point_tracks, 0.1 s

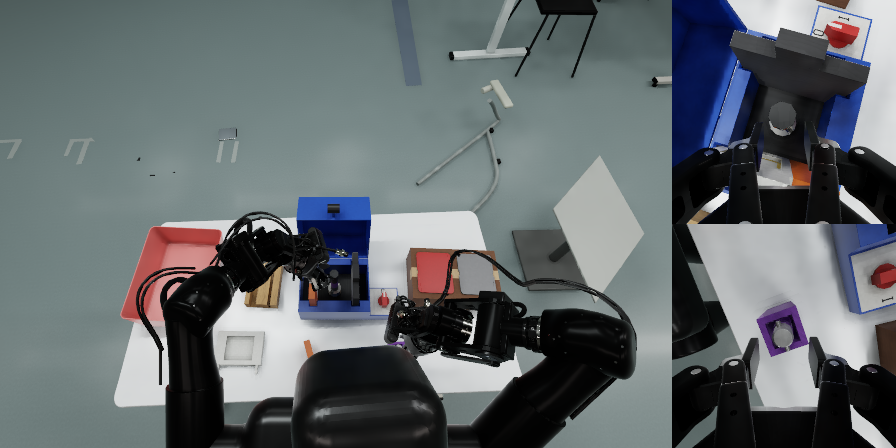R 167 306 943, -16 44 89, 29 -84 46, 43. L -26 136 1049, 45 32 83, 27 84 -47, 36. Camera 1157, -1 -49 -87
0: (419.9, 338.2, 0.837)
1: (399.9, 358.8, 0.928)
2: (405.2, 333.9, 0.958)
10: (304.2, 262.4, 0.949)
11: (329.4, 281.9, 1.035)
12: (324.1, 263.8, 1.062)

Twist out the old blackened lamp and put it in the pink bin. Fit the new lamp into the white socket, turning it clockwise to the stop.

0: (419.9, 338.1, 0.837)
1: (399.9, 358.9, 0.928)
2: (405.2, 333.7, 0.958)
10: (305.1, 262.5, 0.948)
11: (330.4, 282.1, 1.034)
12: (325.1, 263.9, 1.061)
